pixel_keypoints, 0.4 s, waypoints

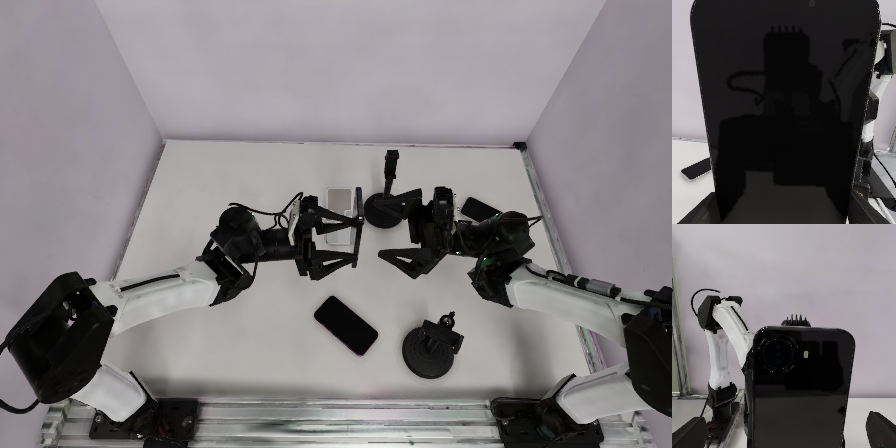R 78 7 637, -96 -14 -22, -1 -83 56, 94. L 22 26 680, 100 -8 -6, 3 79 -61, 72. Camera 888, 1 -55 -84

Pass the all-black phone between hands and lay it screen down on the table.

R614520499551553497545462500 L446528486515550484513492467
